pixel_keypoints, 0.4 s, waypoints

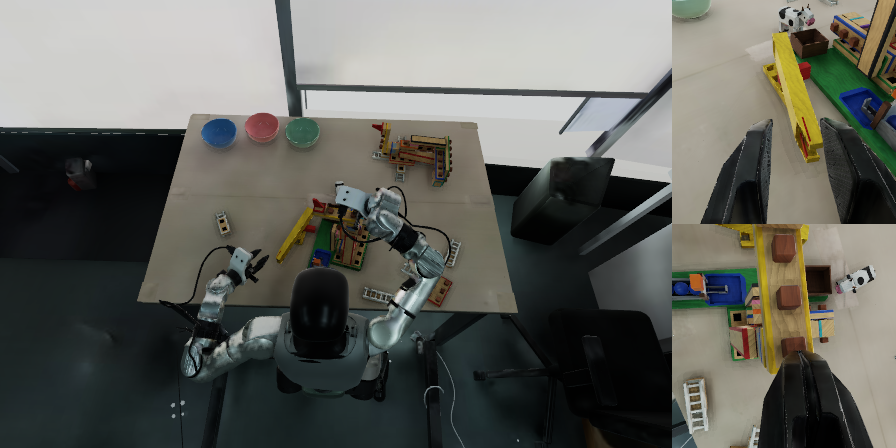R 54 -28 990, -36 11 93, 34 -91 23, 0. L -217 91 1092, 57 -52 64, 80 53 -28, 27. Camera 1139, 2 -48 -88

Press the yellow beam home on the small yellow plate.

R540474498519489499521479498 L397583500434553499421538501
